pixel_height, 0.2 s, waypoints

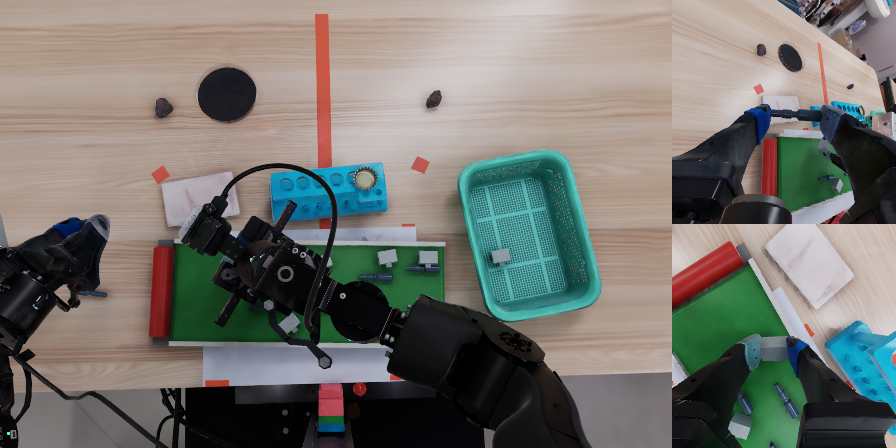R -118 787 94, -43 87 25, 50 0 86, 23. L -276 696 114, 38 47 80, 81 -58 -4, 45. Camera 856, 1 99 17, 100 -1 0

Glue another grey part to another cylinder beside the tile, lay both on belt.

R237256058499499500489 L087226160500500500489
